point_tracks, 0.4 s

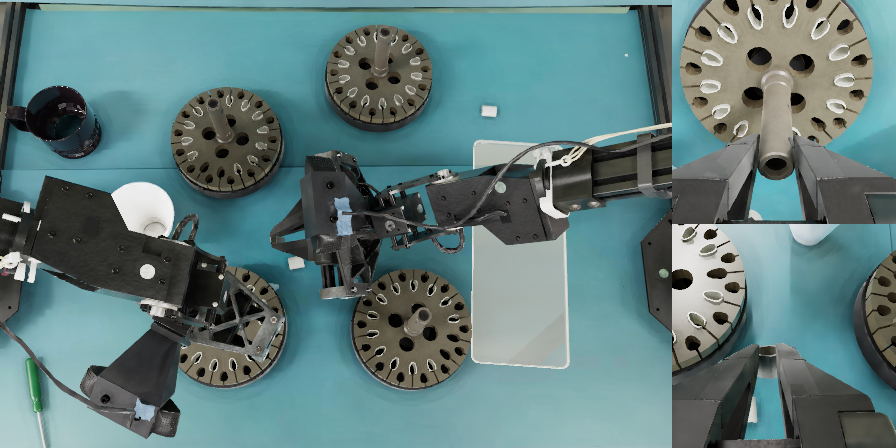R -60 17 738, -82 18 54, -10 -98 18, 8. L -126 93 688, -2 27 96, -90 -43 10, 16. Camera 797, 1 -28 -96
0: (373.7, 219.2, 0.673)
1: (283.3, 251.4, 0.736)
2: (281.2, 227.0, 0.741)
10: (192.5, 293.8, 0.572)
11: (199.2, 305.4, 0.690)
12: (229.8, 320.9, 0.686)

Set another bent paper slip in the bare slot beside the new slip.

0: (329.4, 233.5, 0.678)
1: (231.6, 273.9, 0.715)
2: (228.3, 256.1, 0.719)
10: (192.5, 293.8, 0.572)
11: (206.1, 308.8, 0.689)
12: (223.0, 317.3, 0.687)
